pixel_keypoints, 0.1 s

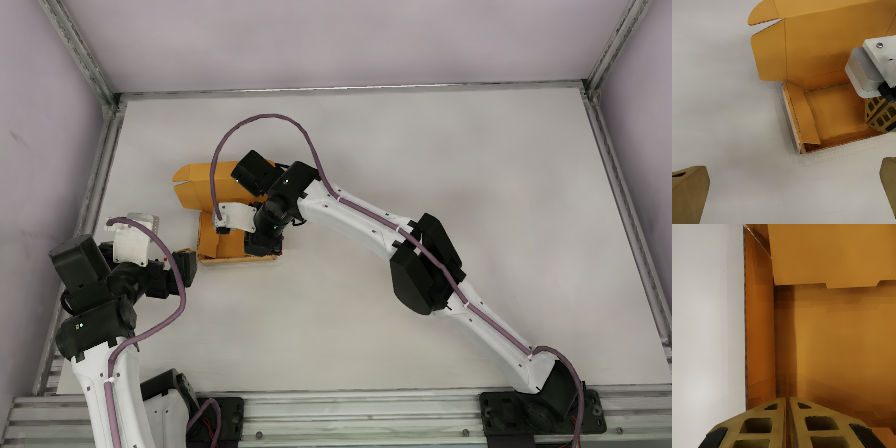R -166 45 1011, -47 50 73, -4 -84 55, 0. L -296 46 864, 14 -41 90, 99 12 -10, 88. Camera 943, -3 -48 -87

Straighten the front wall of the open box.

R443472473417527475417513475 L288596500356547500293535500
